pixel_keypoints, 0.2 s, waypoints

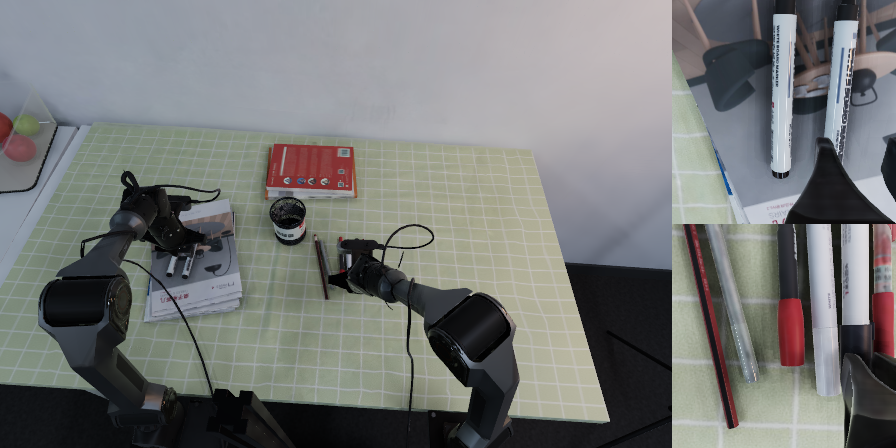R 54 141 964, -1 23 97, 100 2 0, 7. L -357 63 939, 0 49 87, 100 6 -3, 29. Camera 910, 2 -55 -83

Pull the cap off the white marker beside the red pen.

R526591495518597495526598495 L330503500360541500337539500
